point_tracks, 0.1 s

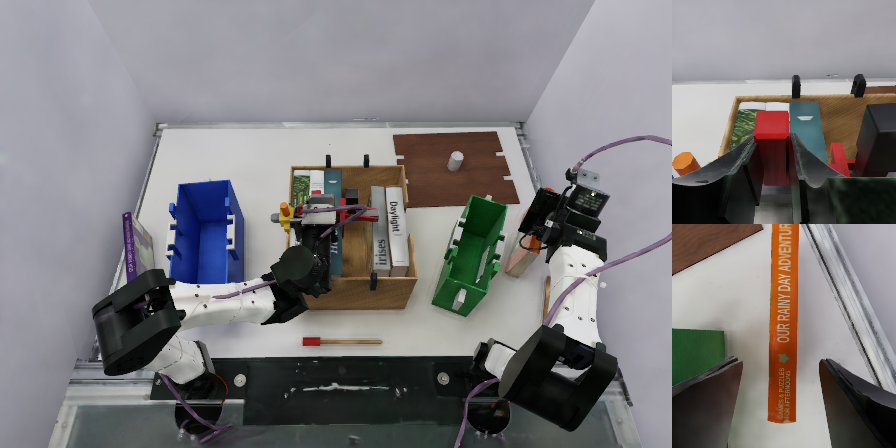R 465 6 902, 33 -26 91, 91 36 -22, 56. L -39 -48 823, 0 -92 39, 100 0 1, 20. Camera 944, 0 -51 -86
0: (554.7, 242.8, 0.793)
1: (528.5, 220.5, 0.911)
2: (563.7, 232.9, 0.894)
10: (315.6, 257.0, 0.776)
11: (326.5, 200.4, 0.823)
12: (306.7, 200.4, 0.822)

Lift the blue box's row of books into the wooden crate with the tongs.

0: (554.7, 242.9, 0.793)
1: (528.6, 220.5, 0.911)
2: (563.6, 232.8, 0.894)
10: (317.3, 257.6, 0.787)
11: (324.9, 201.9, 0.834)
12: (315.2, 201.8, 0.835)
